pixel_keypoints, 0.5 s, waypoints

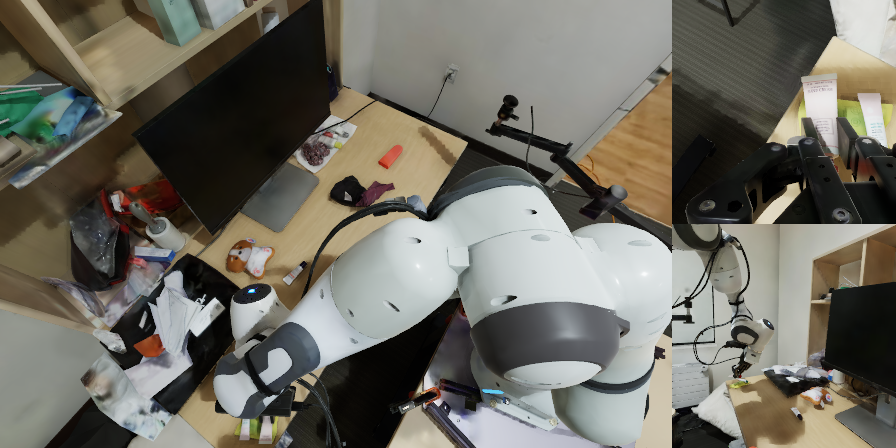R -154 429 726, -1 90 43, -100 -3 2, 20. Camera 921, 0 -47 -88

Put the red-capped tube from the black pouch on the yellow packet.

R423737548432789547423789545
